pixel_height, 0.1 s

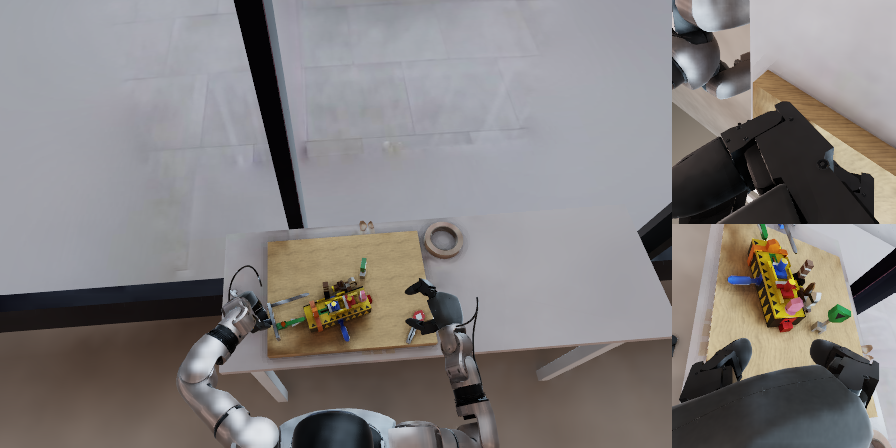R 150 1024 355, -75 60 27, -1 -43 90, 54, tips -14 43 129, -15 106 126, -47 34 57. L -205 1104 335, 65 69 -31, -22 56 80, 15, tips 23 66 119, 27 89 124, 51 33 44. Camera 1173, -2 87 49, 100 2 0

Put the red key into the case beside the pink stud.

R410306148500500500506i500499500 L264326058499499501485t500500500i500500500
